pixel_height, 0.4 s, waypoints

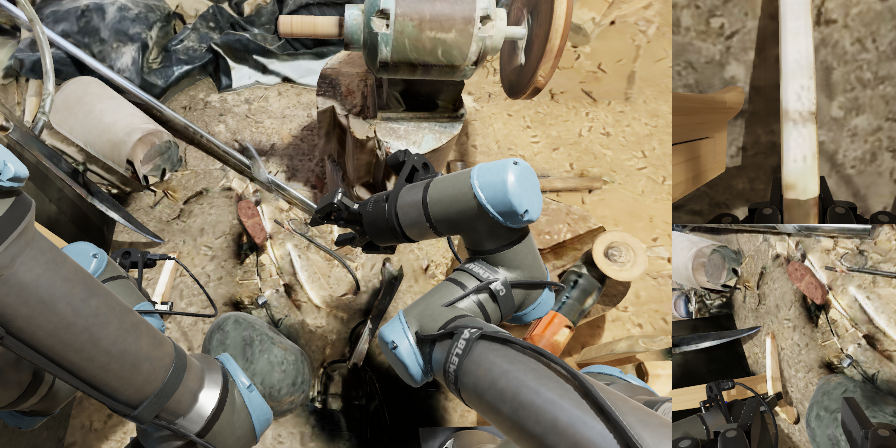R -8 599 280, -65 73 20, 68 68 -28, 56. L -388 887 200, 0 100 -2, 100 0 3, 23. Camera 947, 1 90 44, 100 -1 0

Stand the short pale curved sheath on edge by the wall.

R328230348 L154319060500500500527
